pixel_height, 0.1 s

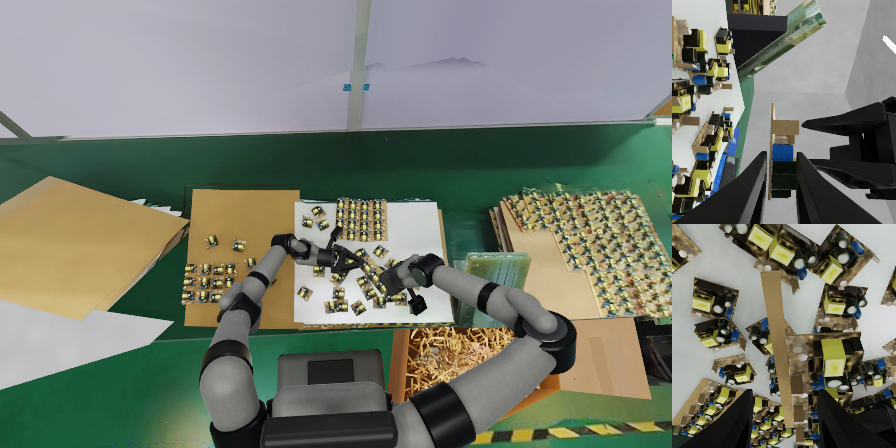R 174 1042 284, -14 97 22, -84 0 -54, 34. L 89 1076 344, 99 -1 -15, -1 -100 2, 16. Camera 1163, 1 91 40, 100 -1 0

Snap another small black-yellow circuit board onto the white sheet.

R388282122500495500501 L361263088500500500484
